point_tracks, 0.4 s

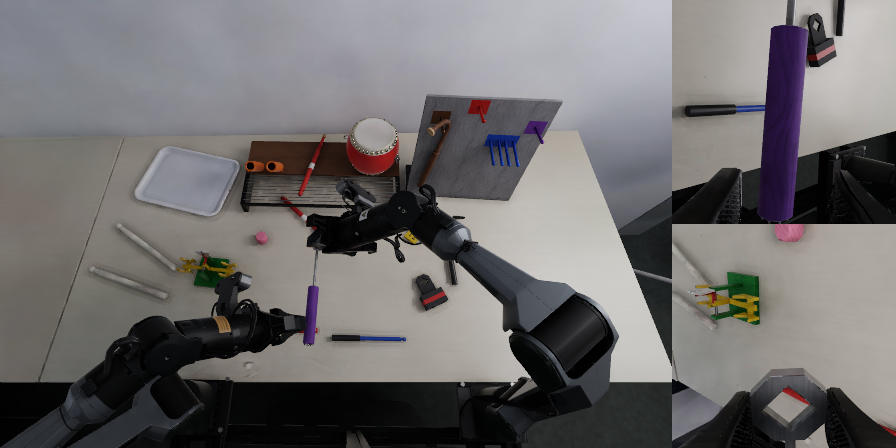R -31 39 710, -68 28 68, 73 34 59, 33. L -77 175 614, 70 8 71, 69 -33 -65, 38. Camera 850, -2 -45 -89
0: (364.6, 227.5, 0.628)
1: (310.3, 239.5, 0.694)
2: (330.2, 247.7, 0.725)
10: (228.4, 334.6, 0.530)
11: (302.3, 322.6, 0.596)
12: (281.8, 327.4, 0.633)

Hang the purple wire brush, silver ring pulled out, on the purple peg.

0: (412.3, 216.2, 0.628)
1: (368.1, 217.7, 0.726)
2: (375.6, 220.7, 0.736)
10: (207.3, 330.3, 0.518)
11: (283.5, 306.2, 0.586)
12: (262.4, 301.8, 0.626)
